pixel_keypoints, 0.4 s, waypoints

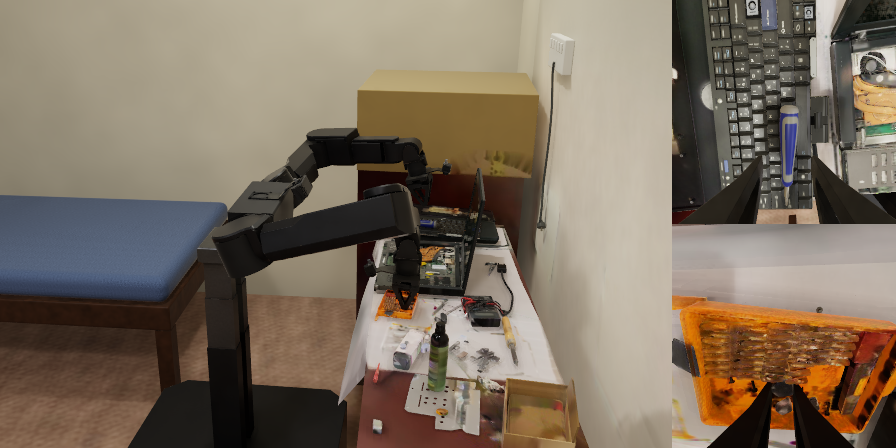R 174 201 1760, -2 93 35, 14 -35 93, 16. L 278 -73 2175, 28 92 29, -27 36 -89, 37. Base. Camera 807, 0 -94 -34

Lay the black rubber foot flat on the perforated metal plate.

R571549497567616501568611493 L579411500587471498590460502 B500500500
